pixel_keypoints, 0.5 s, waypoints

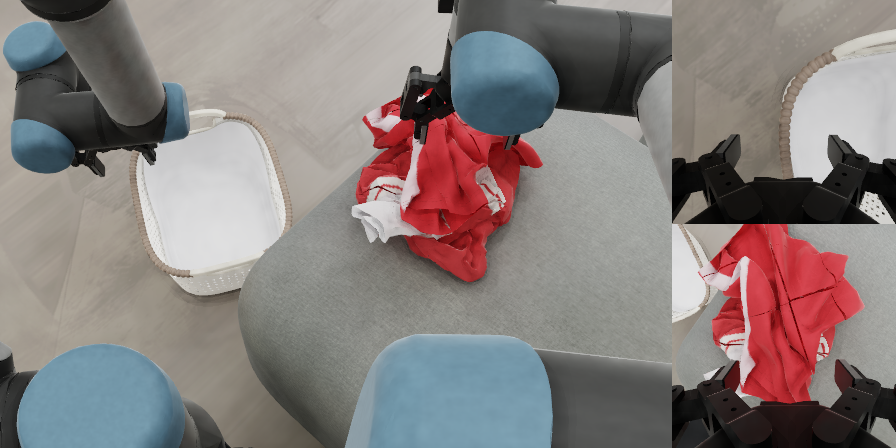R 141 -95 828, 1 49 87, 100 7 -4, 85. L -344 -98 1236, 18 47 86, 97 -21 -9, 78. Camera 812, 0 -49 -87

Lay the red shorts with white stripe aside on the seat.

R638312565576406557667415557 L271370535329422532276438532
